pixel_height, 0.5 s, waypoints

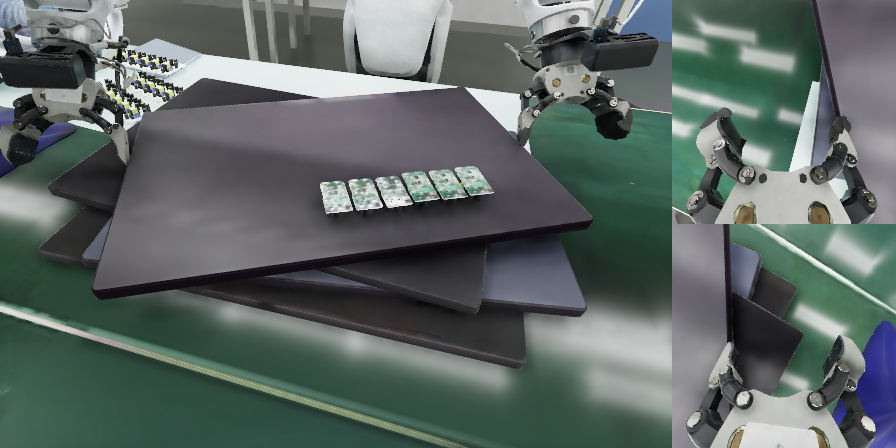R -336 305 423, 3 74 -67, -97 -13 -19, 120. L 337 306 492, 10 74 -67, -99 13 0, 120. Camera 364, 1 68 73, 100 -1 0

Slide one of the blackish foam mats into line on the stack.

R082157060500506500501 L564153057501505501500
